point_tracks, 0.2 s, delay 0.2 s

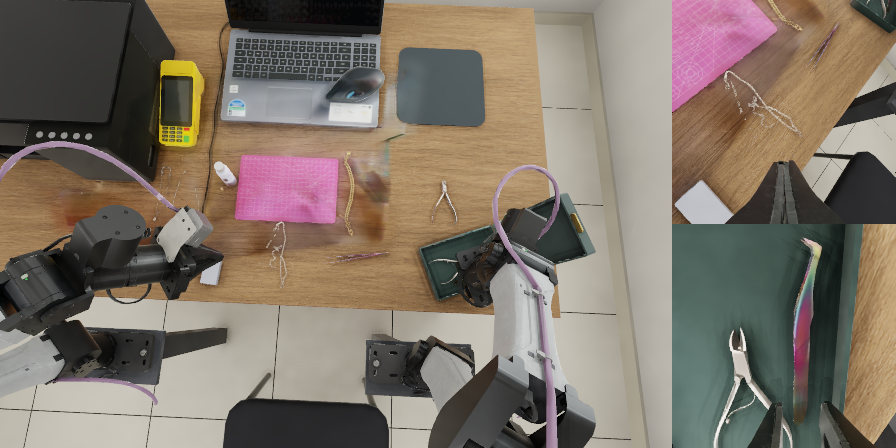R 270 108 766, 9 20 98, 30 93 -22, 18. L -205 56 643, 67 -3 74, 59 63 -51, 0. Camera 808, 0 -23 -97
0: (488.8, 273.0, 0.649)
1: (467.0, 268.7, 0.770)
2: (474.1, 286.8, 0.762)
10: (139.9, 265.0, 0.554)
11: (217.2, 261.3, 0.638)
12: (212.1, 253.3, 0.648)

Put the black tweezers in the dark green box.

0: (455.0, 260.0, 0.608)
1: (438.1, 258.1, 0.729)
2: (444.1, 276.8, 0.721)
10: (139.9, 265.0, 0.553)
11: (217.2, 261.2, 0.638)
12: (212.1, 253.3, 0.648)
